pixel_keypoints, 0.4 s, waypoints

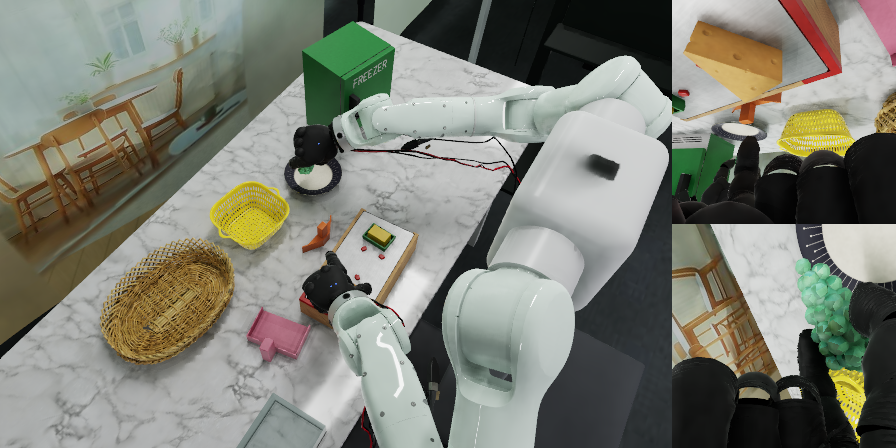R -73 -158 1298, -12 37 92, 99 2 12, 34, tips -1 -120 201, 0 -165 191, -10 -130 105, 7 -131 92, 23 -123 99. L 15 126 1068, 31 17 94, -79 -50 35, 75, tips -54 98 207, -52 194 192, -21 130 100, -12 126 86, 11 123 92. Camera 1079, 0 -57 -82

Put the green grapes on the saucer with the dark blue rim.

R466366534458401534471405530t500500500i500500500 L509547536506540533545578532t500500500
